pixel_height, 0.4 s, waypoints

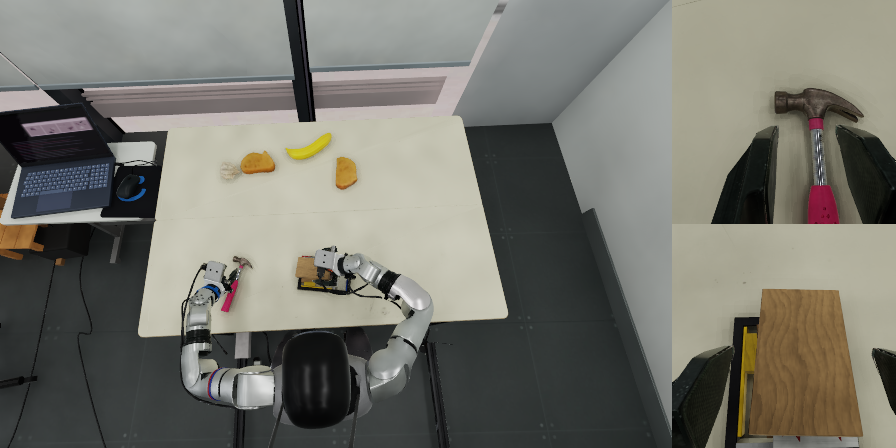R -59 1010 232, -75 65 10, 12 -1 99, 81. L -337 1042 232, 21 64 74, 96 0 -27, 33. Camera 1104, 0 94 35, 100 0 0

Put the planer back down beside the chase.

R314268075500500499501 L230270062500500500501
